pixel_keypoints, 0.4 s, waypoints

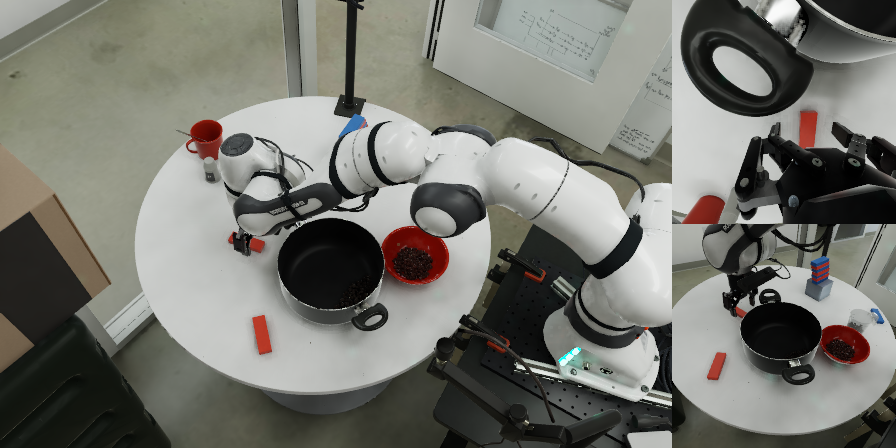R -202 36 1451, -1 57 82, -35 77 -54, 88. Camera 1243, 1 -57 -82

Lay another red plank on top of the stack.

R412483502426501501408552501
